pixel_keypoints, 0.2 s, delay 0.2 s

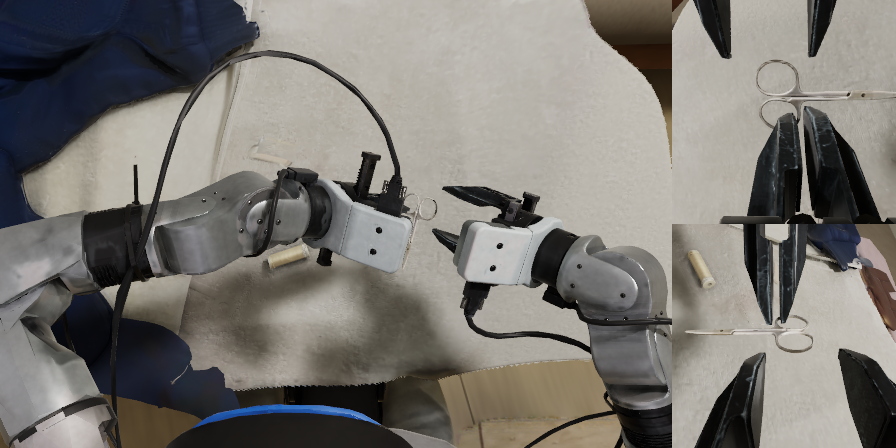R 110 -11 571, -69 -35 64, 21 -94 -28, 39. L 66 -11 591, 78 1 62, -23 93 27, 2. Camera 710, 0 -25 -97

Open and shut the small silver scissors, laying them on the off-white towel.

R709553503596523508609447511 L470480500562496499566472501
